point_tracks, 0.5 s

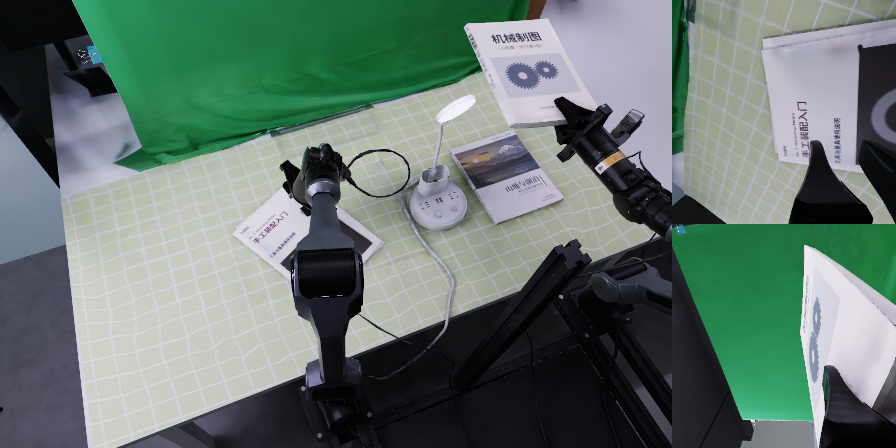R 423 -221 960, -48 -80 36, -12 47 88, 18. L -77 -49 1086, -24 24 94, 63 78 -4, 34. Camera 1040, 0 -51 -86
0: (601.3, 154.9, 0.916)
1: (564.1, 100.6, 0.943)
2: (554.0, 114.0, 0.976)
10: (311.1, 183.2, 0.973)
11: (308.1, 210.7, 1.084)
12: (292.5, 191.4, 1.087)

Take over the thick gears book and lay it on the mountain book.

0: (611.2, 159.6, 0.926)
1: (577.8, 103.9, 0.947)
2: (572.2, 109.6, 0.966)
10: (295.5, 172.0, 1.013)
11: (301.1, 206.9, 1.117)
12: (283.7, 192.1, 1.126)
